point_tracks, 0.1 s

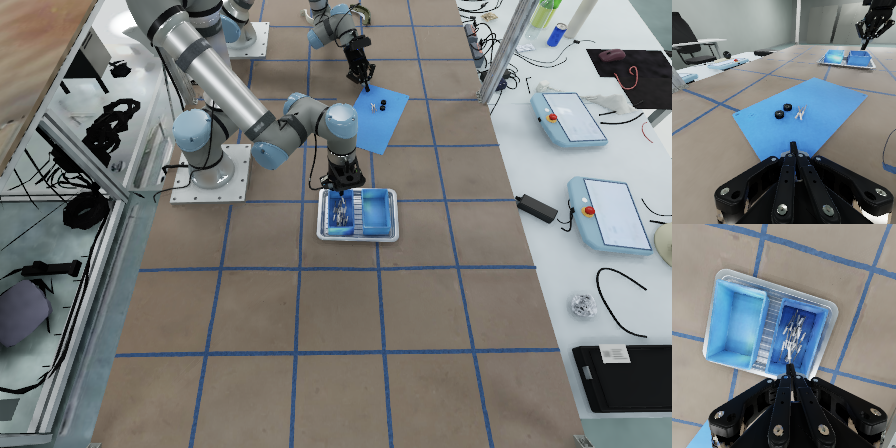R 16 -102 1089, 0 48 88, -96 23 -13, 2. L 127 -547 1410, 36 92 13, -90 38 -21, 0. Camera 993, 0 -48 -88
0: (341.5, 167.4, 0.984)
1: (344.4, 190.6, 1.091)
2: (337.6, 192.1, 1.088)
10: (356.9, 59.5, 1.395)
11: (365.2, 89.5, 1.408)
12: (369.5, 88.0, 1.412)

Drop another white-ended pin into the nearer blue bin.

0: (341.2, 169.3, 0.992)
1: (343.9, 192.1, 1.099)
2: (337.7, 193.5, 1.096)
10: (356.8, 59.7, 1.396)
11: (365.0, 89.7, 1.410)
12: (369.4, 88.2, 1.415)
